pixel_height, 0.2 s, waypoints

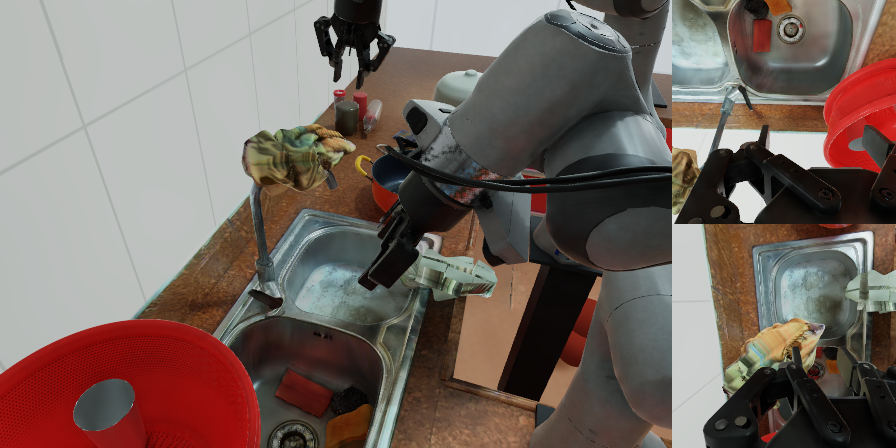R 23 292 816, -9 98 19, 91 16 -40, 40. L 50 400 449, -44 88 19, -33 3 -94, 87. Camera 793, 0 60 80, 100 0 0

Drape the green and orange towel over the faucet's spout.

done
